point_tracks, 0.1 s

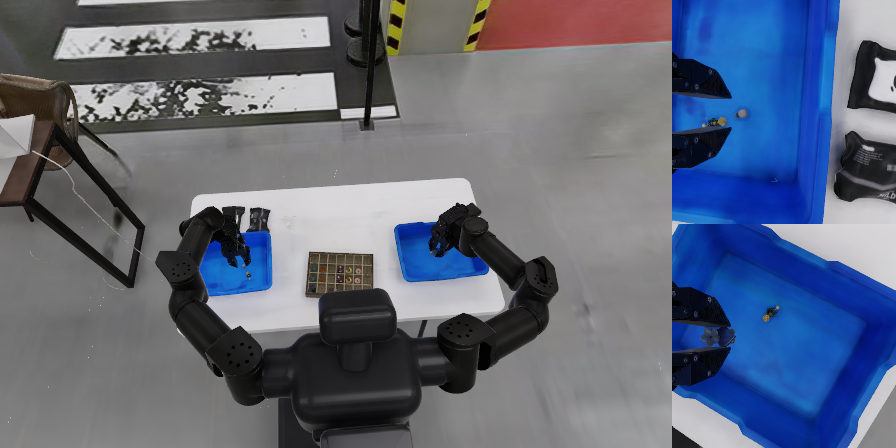R 366 98 1473, 0 50 87, 57 71 -41, 22. L -354 145 1504, -1 50 86, 99 -15 9, 31. Camera 1437, 0 -50 -87
0: (443.7, 235.3, 1.368)
1: (432.4, 246.5, 1.481)
2: (440.1, 255.1, 1.464)
10: (234.5, 248.3, 1.400)
11: (248.1, 261.7, 1.506)
12: (234.4, 263.8, 1.502)

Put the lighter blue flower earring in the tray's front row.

0: (444.0, 235.1, 1.368)
1: (433.5, 247.2, 1.479)
2: (439.6, 254.0, 1.465)
10: (234.5, 248.1, 1.401)
11: (248.4, 261.5, 1.506)
12: (234.5, 263.7, 1.502)
